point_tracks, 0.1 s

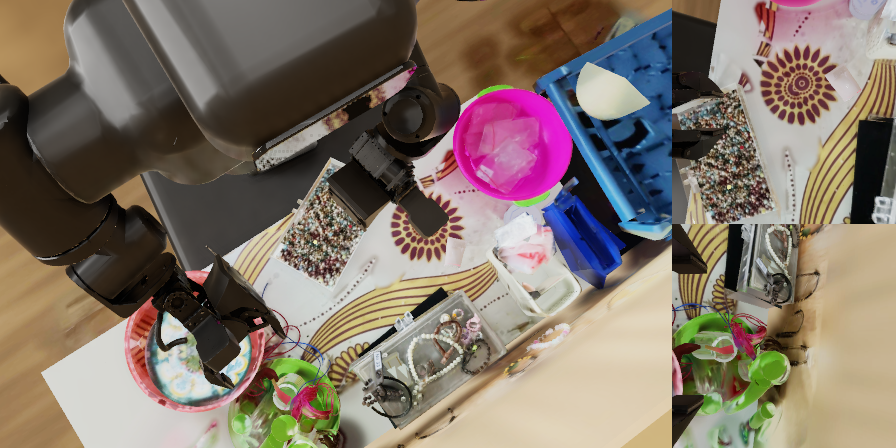R -119 228 1038, 56 65 52, -73 68 -7, 105. L 73 -54 1142, 4 19 98, -74 67 -10, 31. Camera 1244, 0 -14 -99
0: (214.5, 322.3, 0.976)
1: (291.1, 337.9, 1.042)
2: (234.5, 391.1, 1.034)
10: (378.6, 175.8, 1.024)
11: (366.7, 203.1, 1.139)
12: (387.6, 184.1, 1.144)

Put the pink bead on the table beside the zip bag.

10: (352.3, 183.8, 1.062)
11: (343.4, 204.4, 1.179)
12: (357.9, 190.3, 1.183)
